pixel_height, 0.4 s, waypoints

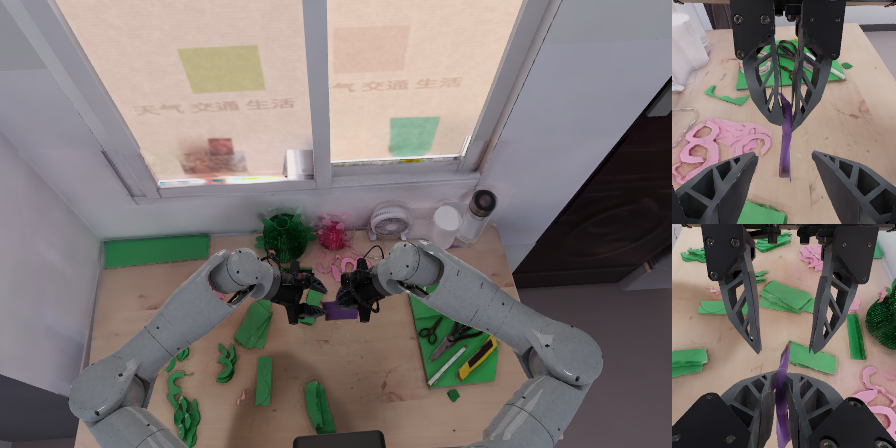R 9 1063 394, -61 79 0, -1 0 100, 9. L -35 1068 396, 71 71 1, 1 0 -100, 44. Camera 1246, 0 87 50, 100 0 0

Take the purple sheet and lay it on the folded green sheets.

R341301182500500500491 L330304158500500500501
